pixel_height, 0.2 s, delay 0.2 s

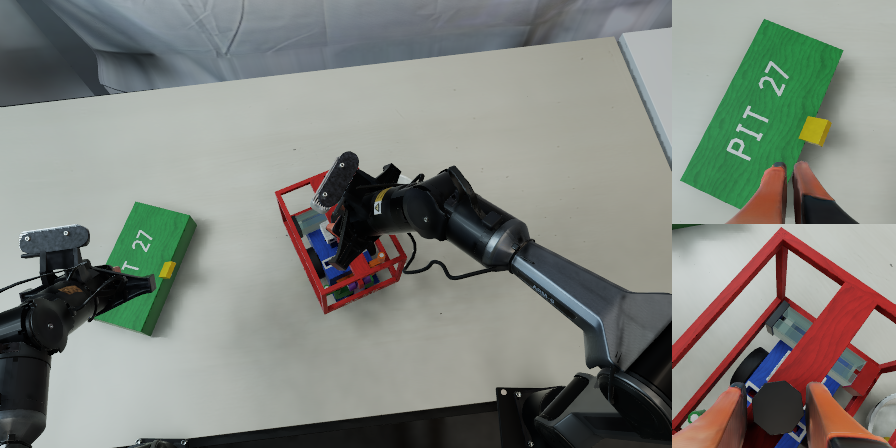R -19 679 292, -51 82 27, 48 2 88, 23. L -342 674 209, -7 84 54, 99 0 12, 0. Camera 867, -3 92 39, 100 4 0

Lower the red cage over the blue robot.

R339224169499500497477 L112276192500500500500
